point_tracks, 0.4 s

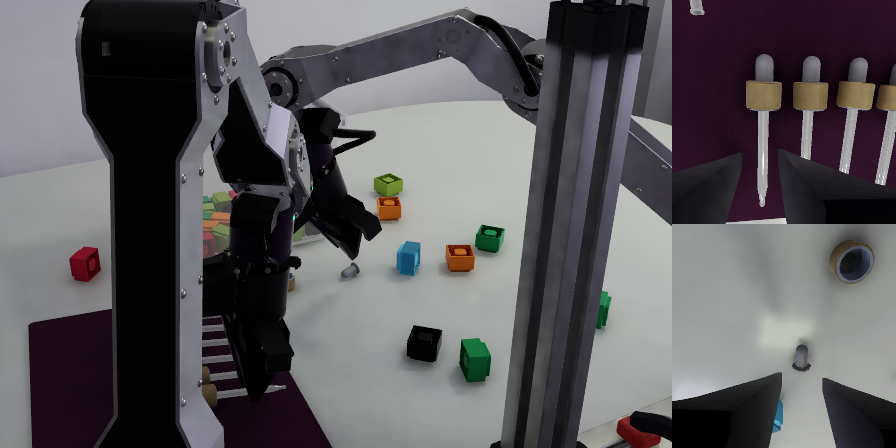R 9 25 978, 26 66 70, -66 -41 63, 28. L -82 155 786, -11 90 41, -34 -43 84, 24. Camera 518, 0 -89 -46
0: (316.0, 174.7, 0.894)
1: (356.8, 252.9, 0.963)
2: (330.8, 236.4, 0.993)
10: (259.9, 275.4, 0.736)
11: (246.2, 370.1, 0.804)
12: (257.5, 396.6, 0.767)

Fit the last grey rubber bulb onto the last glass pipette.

0: (316.1, 174.8, 0.894)
1: (356.7, 252.9, 0.963)
2: (331.2, 236.7, 0.993)
10: (229.4, 248.2, 0.703)
11: (225.1, 347.7, 0.774)
12: (227.0, 375.2, 0.736)
